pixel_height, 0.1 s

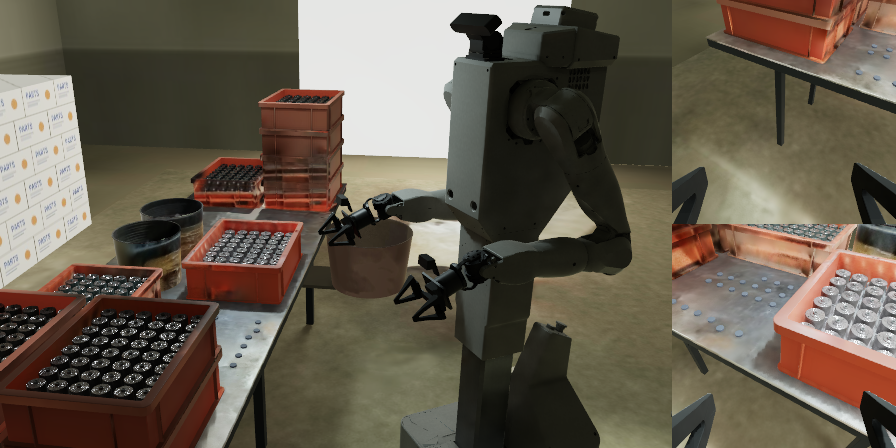R -28 721 1860, -87 37 -33, -36 -2 93, 89. L 174 728 1397, -85 38 -36, -39 0 92, 89. Base. Camera 919, 0 34 94, 100 0 0

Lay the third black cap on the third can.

R327237198500500500499 L407308191500500500499 B508506500
